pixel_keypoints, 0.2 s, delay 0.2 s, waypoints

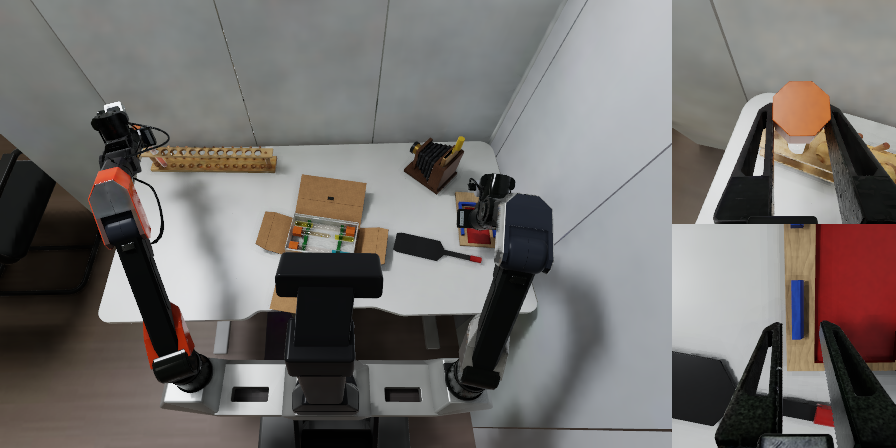R 374 -7 1041, 4 6 100, 100 6 -4, 20. L -567 -260 1062, -27 -50 82, 95 -30 13, 27. Camera 986, -1 -48 -88

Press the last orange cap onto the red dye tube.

R648491500623495500640497500 L299390515310370513303373517
